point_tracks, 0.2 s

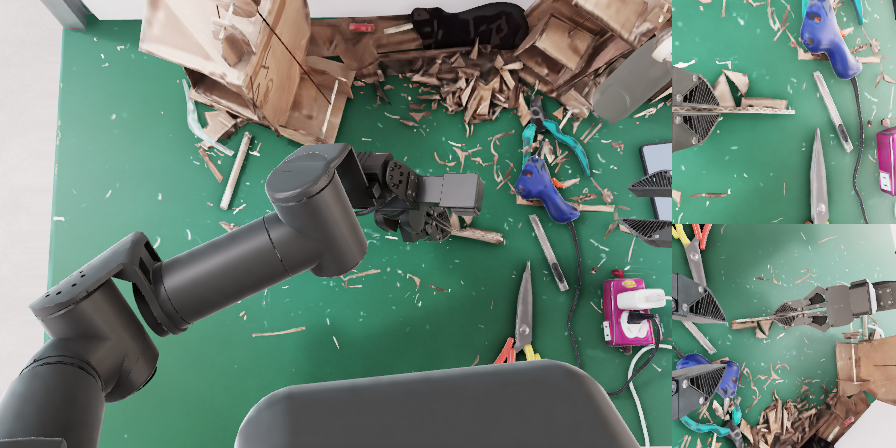R 363 -25 669, -61 -6 79, 33 -92 19, 39. L 162 6 856, 55 26 79, -18 96 -20, 7. Camera 870, 0 -20 -98
0: (758.5, 206.5, 0.574)
1: (632.0, 225.8, 0.663)
2: (643.4, 180.5, 0.674)
10: (406.2, 205.4, 0.760)
11: (439.8, 236.4, 0.853)
12: (442.2, 219.6, 0.858)

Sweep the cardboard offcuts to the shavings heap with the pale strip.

0: (758.4, 206.2, 0.574)
1: (631.8, 225.8, 0.663)
2: (643.3, 180.0, 0.674)
10: (406.2, 194.0, 0.762)
11: (440.0, 224.5, 0.856)
12: (442.0, 208.8, 0.861)
